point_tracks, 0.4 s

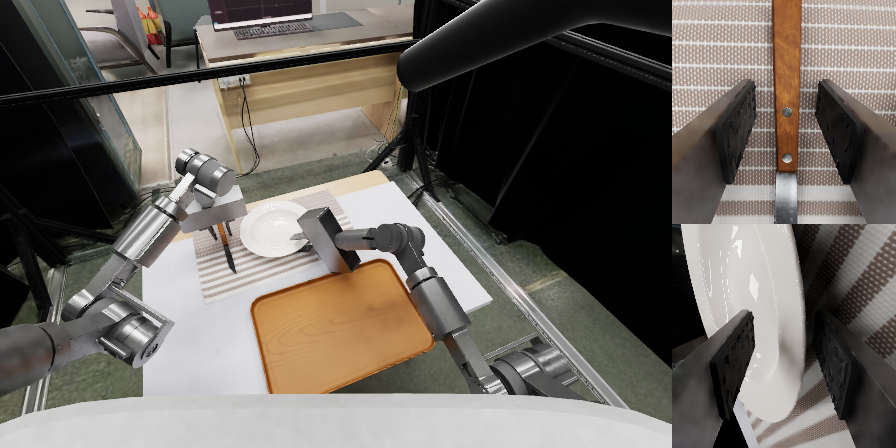R -102 52 878, -65 8 76, 49 80 34, 33. L -328 26 919, -10 47 88, 91 -31 28, 34. Base. Camera 708, 0 -68 -73
0: (326.4, 241.3, 0.787)
1: (293.7, 235.2, 0.869)
2: (304.0, 250.3, 0.887)
10: (212.2, 211.9, 0.814)
11: (231.4, 230.0, 0.927)
12: (212.5, 235.9, 0.912)
base: (0.000, 0.000, 0.000)

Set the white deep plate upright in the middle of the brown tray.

0: (325.9, 241.5, 0.788)
1: (296.2, 240.2, 0.874)
2: (300.0, 245.9, 0.881)
10: (212.2, 212.0, 0.814)
11: (231.3, 230.1, 0.927)
12: (212.6, 236.0, 0.912)
base: (0.000, 0.000, -0.001)
